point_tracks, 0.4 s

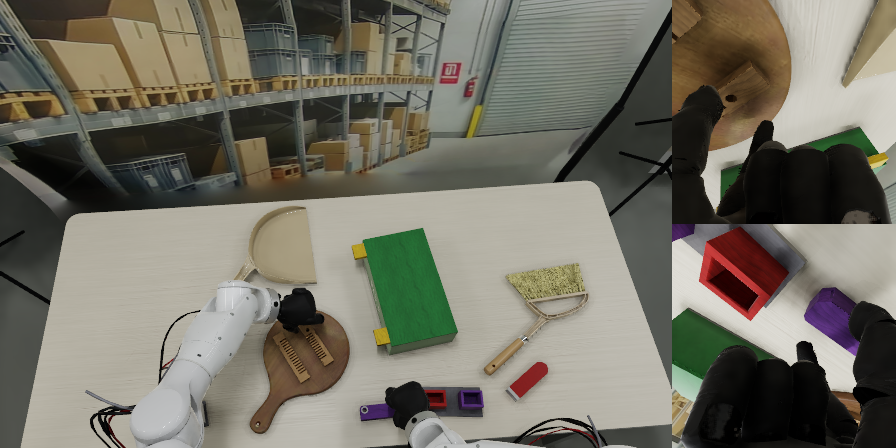R 164 434 1274, -23 49 84, 10 87 -48, 45, tips 3 -108 207, 10 -165 201, -3 -123 128, 10 -123 116, 29 -121 107. L -80 245 1366, 10 65 76, 85 -45 27, 45, tips -14 116 224, -10 169 207, -14 122 126, 0 125 114, 14 123 106. Camera 1369, -1 -49 -87
0: (423.2, 394.8, 1.174)
1: (402.5, 392.0, 1.290)
2: (407.0, 420.4, 1.259)
3: (0.003, -0.108, 0.207)
4: (0.010, -0.165, 0.201)
5: (-0.003, -0.123, 0.128)
6: (0.010, -0.123, 0.116)
7: (0.029, -0.121, 0.107)
10: (297.2, 294.4, 1.275)
11: (315.5, 313.6, 1.375)
12: (293.5, 326.5, 1.357)
13: (-0.014, 0.116, 0.224)
14: (-0.010, 0.169, 0.207)
15: (-0.014, 0.122, 0.126)
16: (0.000, 0.125, 0.114)
17: (0.014, 0.123, 0.106)

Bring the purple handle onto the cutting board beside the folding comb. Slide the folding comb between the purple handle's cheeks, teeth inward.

0: (423.4, 394.8, 1.175)
1: (402.7, 391.9, 1.292)
2: (407.3, 420.9, 1.259)
3: (0.004, -0.108, 0.207)
10: (296.8, 294.9, 1.276)
11: (314.9, 313.9, 1.376)
12: (292.4, 326.9, 1.358)
